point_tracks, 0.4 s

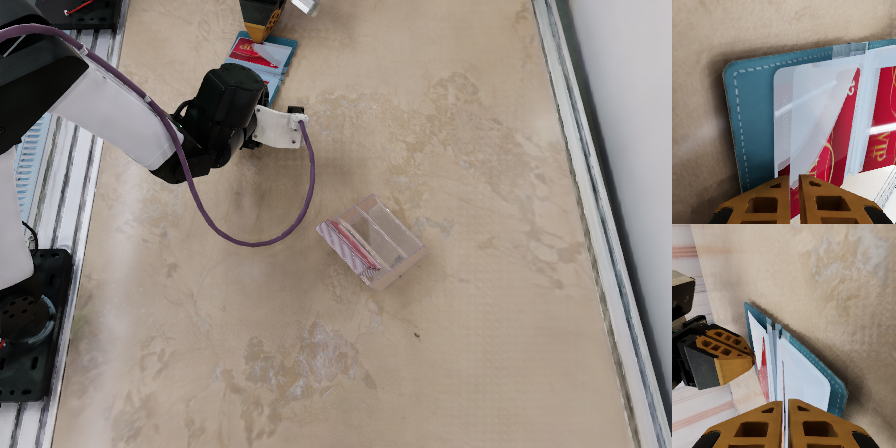R -119 -197 896, 21 -53 82, -17 81 56, 0. L -129 -313 974, -19 91 37, -20 33 -92, 0. Camera 753, 1 -44 -90
0: (229.5, 125.7, 0.797)
1: (258.2, 88.5, 0.890)
2: (257.0, 100.8, 0.901)
10: (268.4, -43.3, 0.930)
11: (255.9, 35.1, 0.965)
12: (259.8, 34.6, 0.983)

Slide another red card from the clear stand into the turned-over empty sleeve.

0: (236.4, 113.3, 0.795)
1: (266.9, 73.4, 0.882)
2: (266.0, 85.7, 0.895)
10: (268.2, -43.5, 0.930)
11: (255.5, 34.7, 0.966)
12: (259.4, 34.2, 0.985)
